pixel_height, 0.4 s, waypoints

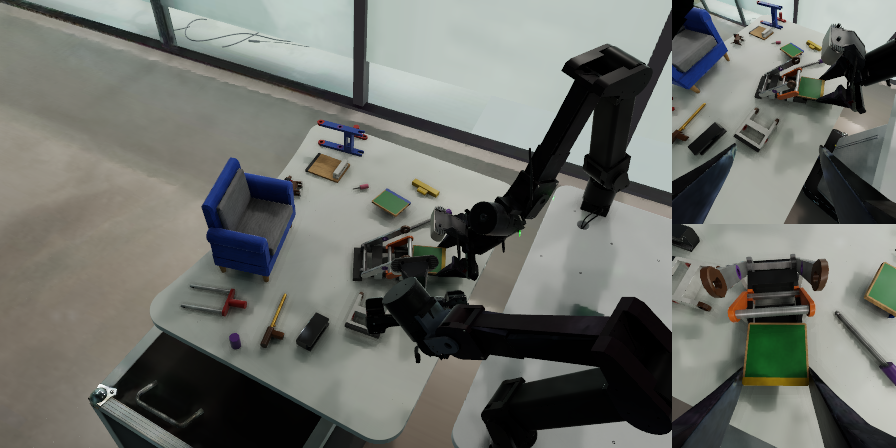R 217 991 780, -62 78 9, 14 0 99, 71. L 126 893 605, -8 65 76, 99 0 10, 93. Camera 1024, 0 75 66, 100 0 0

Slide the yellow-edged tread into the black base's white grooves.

R440261033500501499497 L409304131500502500501
